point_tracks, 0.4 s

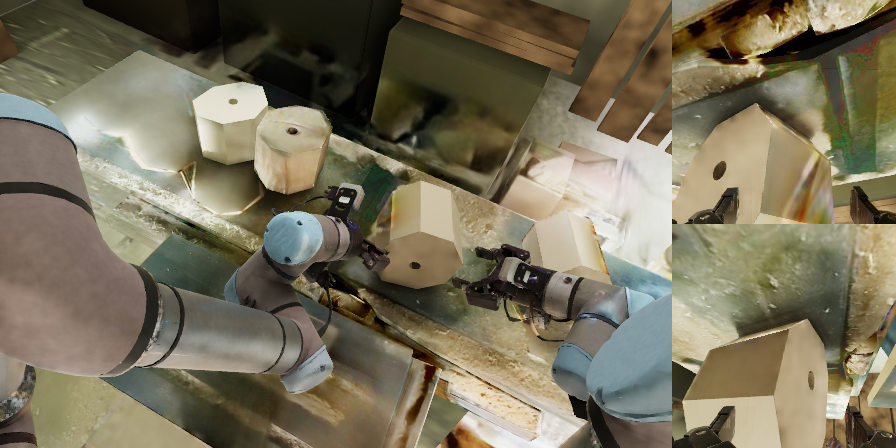R 259 85 921, -69 -20 69, -65 60 -47, 88. L 67 30 933, 44 3 90, -66 -66 35, 88. Camera 868, 11 -61 -78
0: (522.5, 283.2, 0.838)
1: (477.8, 249.4, 0.946)
2: (450.3, 283.6, 0.895)
10: (343.7, 238.8, 0.825)
11: (351.1, 221.3, 0.952)
12: (387.3, 256.9, 0.914)

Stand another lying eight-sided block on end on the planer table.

0: (520.4, 285.1, 0.852)
1: (476.5, 252.4, 0.961)
2: (449.2, 284.6, 0.907)
10: (355.3, 245.7, 0.817)
11: (365.1, 227.3, 0.942)
12: (399.4, 265.8, 0.902)
